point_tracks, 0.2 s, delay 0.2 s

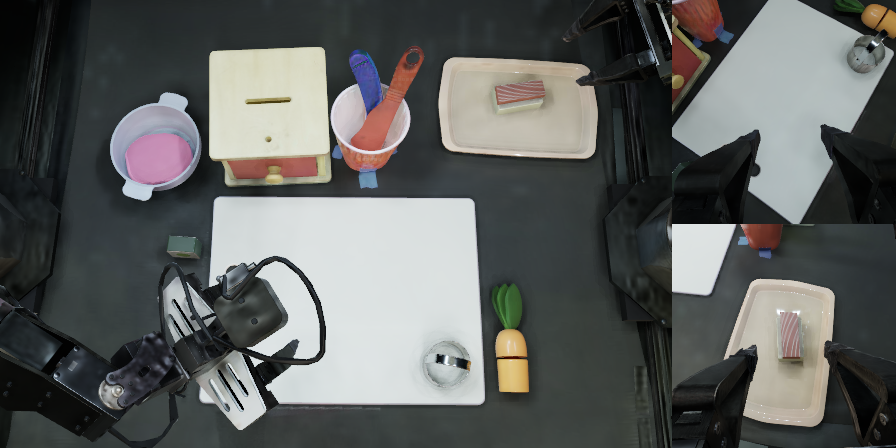R 315 -216 801, -80 29 52, -17 -95 27, 55. L -66 106 664, 55 -16 82, 56 80 -22, 53. Camera 826, 0 -27 -96
0: (679.6, 14.0, 0.739)
1: (586.8, 83.2, 0.791)
2: (570.7, 32.7, 0.812)
10: (192.4, 360.2, 0.566)
11: (293.3, 350.7, 0.656)
12: (256.5, 294.4, 0.672)

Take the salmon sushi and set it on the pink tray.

done
